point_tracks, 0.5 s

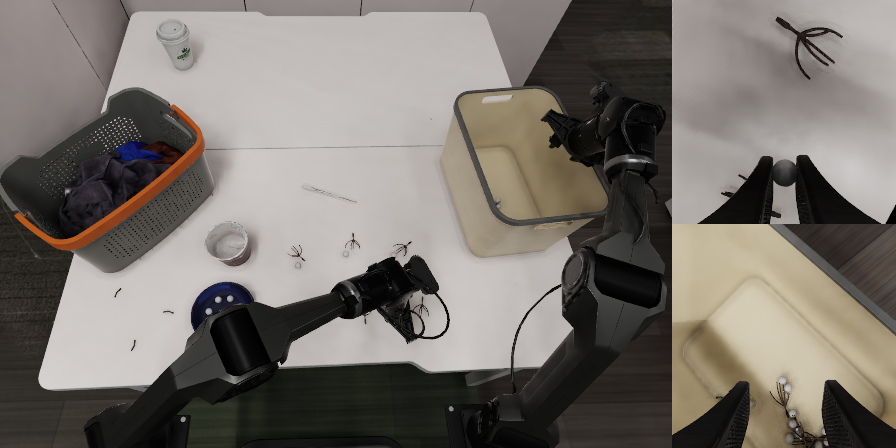R 460 -151 796, 13 1 99, 76 64 -11, 39. L 118 177 834, 14 38 91, 41 82 -41, 13. Camera 866, 3 -48 -88
0: (597.0, 134.8, 0.677)
1: (553.9, 139.7, 0.799)
2: (578.2, 157.9, 0.792)
10: (391.7, 296.1, 0.724)
11: (396.1, 315.7, 0.827)
12: (388.8, 301.6, 0.840)

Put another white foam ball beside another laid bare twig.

0: (597.2, 134.8, 0.677)
1: (553.8, 139.5, 0.799)
2: (578.5, 158.1, 0.792)
10: (409.0, 300.1, 0.759)
11: (409.7, 318.2, 0.863)
12: (404.9, 306.3, 0.874)
